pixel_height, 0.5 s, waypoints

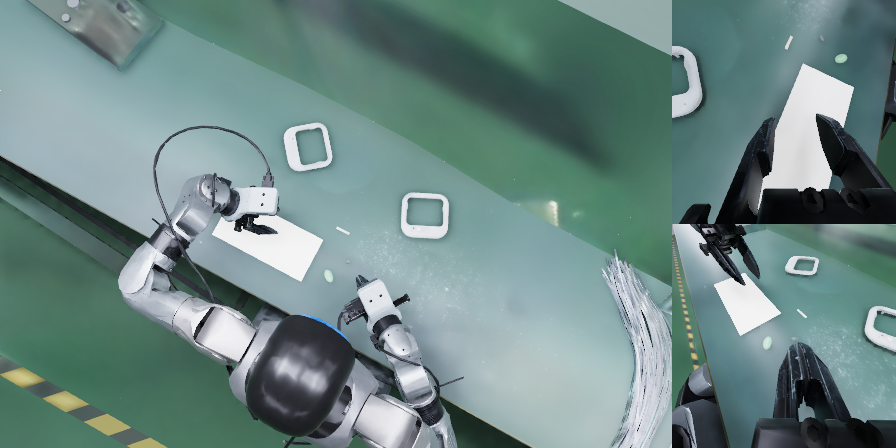R 46 1210 82, -40 54 74, 89 2 46, 0. L -120 1238 201, 65 74 -18, -10 -15 -98, 41. Camera 1277, 0 99 15, 100 0 0

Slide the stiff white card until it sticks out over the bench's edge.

R354278067502500500500 L274218036502502501499
